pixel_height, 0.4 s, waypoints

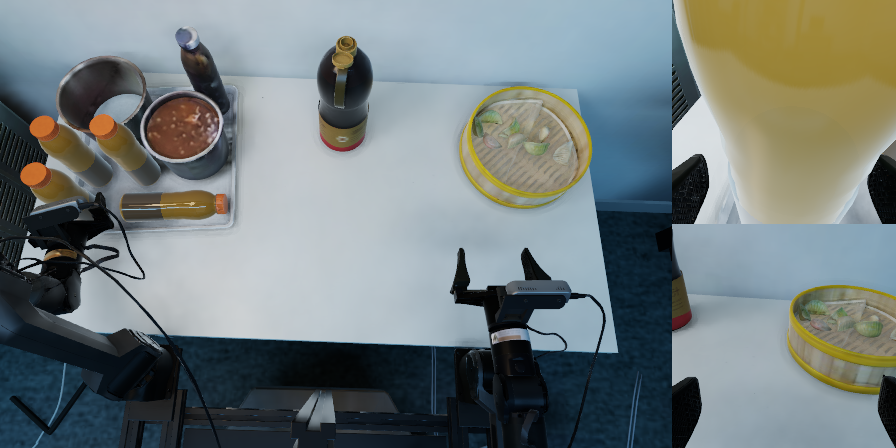R 271 727 185, 2 25 97, 100 -6 -1, 99. L -498 819 310, -22 40 89, 97 -3 26, 87. Camera 895, 1 95 32, 100 -1 0

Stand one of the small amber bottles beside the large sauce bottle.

L078205074499501502444
